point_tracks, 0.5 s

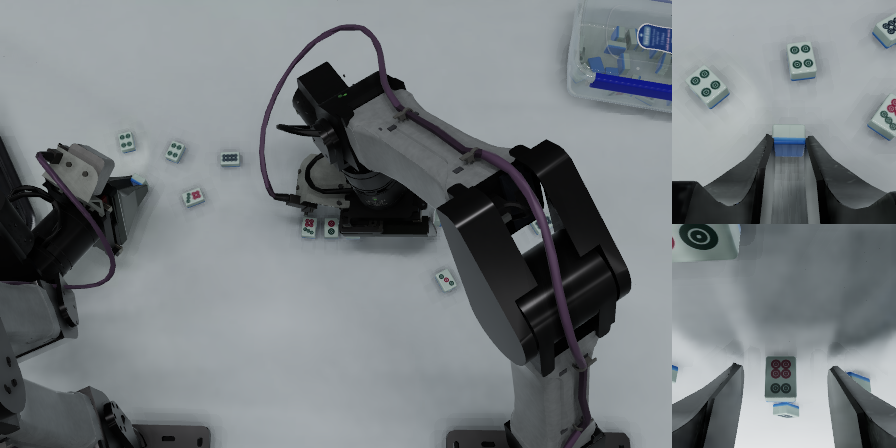R 108 -14 890, 25 31 91, 9 -95 30, 45. L -245 -45 890, 48 -69 54, 86 48 -15, 16. Camera 860, -1 -32 -95
0: (409.3, 175.2, 0.780)
1: (424.1, 238.5, 0.880)
2: (427.0, 187.2, 0.900)
10: (64.9, 257.7, 0.825)
11: (144.9, 193.4, 0.887)
12: (120.6, 179.3, 0.893)

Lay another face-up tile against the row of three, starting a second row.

0: (410.4, 177.1, 0.779)
1: (427.4, 242.3, 0.877)
2: (429.5, 191.1, 0.898)
10: (63.6, 255.3, 0.823)
11: (141.8, 189.2, 0.884)
12: (122.2, 177.5, 0.888)
